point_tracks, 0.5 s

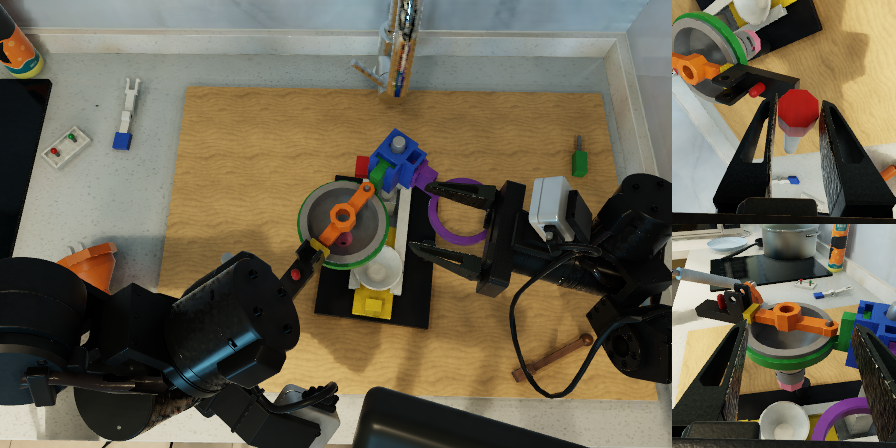R 93 -4 526, -96 -27 8, 28 -88 38, 60. L -62 92 480, 34 0 94, -54 82 19, 22. Camera 706, 0 -36 -93
0: (550.0, 253.8, 0.516)
1: (421.0, 256.9, 0.511)
2: (438.4, 185.9, 0.541)
10: (188.1, 356.6, 0.367)
11: (255.7, 343.4, 0.484)
12: (279.5, 307.3, 0.476)

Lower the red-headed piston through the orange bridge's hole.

0: (550.0, 253.8, 0.516)
1: (420.9, 257.1, 0.510)
2: (438.5, 185.5, 0.541)
10: (159.7, 272.6, 0.324)
11: (292.4, 271.9, 0.420)
12: (291.9, 236.9, 0.418)
